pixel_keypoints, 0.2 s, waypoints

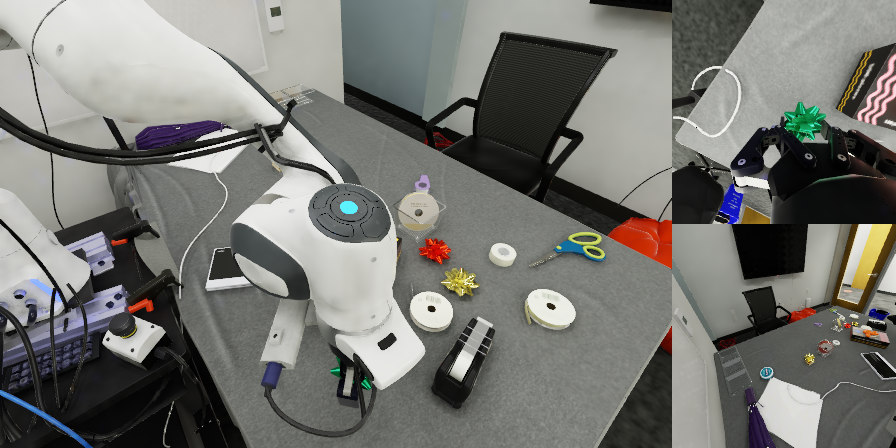R 32 234 519, 5 73 68, 20 -68 71, 62. Camera 611, -5 -73 -68

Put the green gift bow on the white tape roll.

R519663498516757502523685496
